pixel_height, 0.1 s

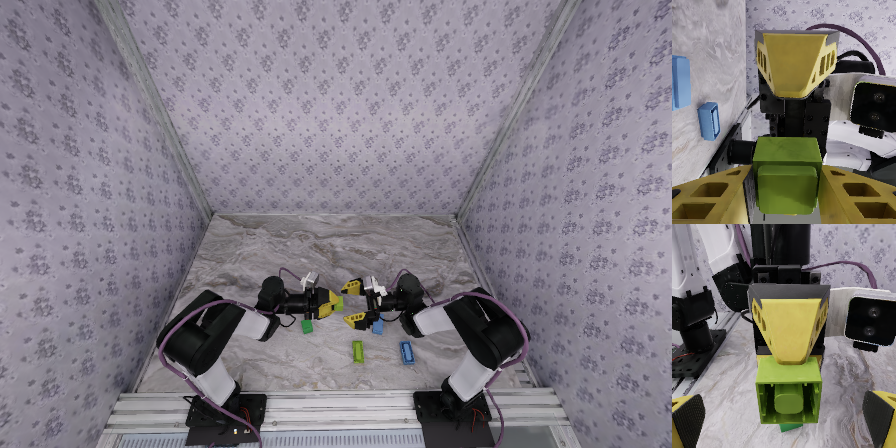R 45 719 350, -100 4 -6, -6 6 100, 81. L 17 720 352, 100 4 4, 4 -100 7, 31. Camera 875, 2 73 68, 100 -3 0

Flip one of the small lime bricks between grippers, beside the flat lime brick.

R342301167505501503501 L336303166506500497489
